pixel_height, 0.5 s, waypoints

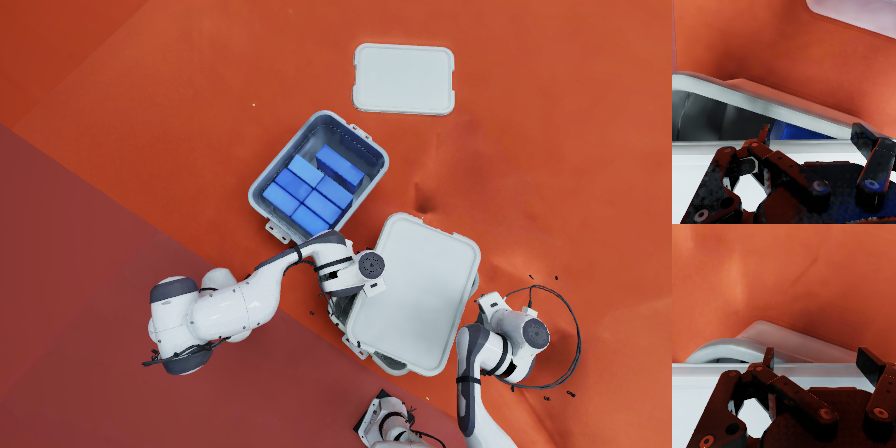R 482 1097 -141, 0 100 0, -37 0 -93, 88. L 88 1097 19, 0 100 0, 38 0 93, 88. Camera 1394, 0 99 16, 100 0 0

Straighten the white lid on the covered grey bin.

R467312280501500500500 L363270280500500500499
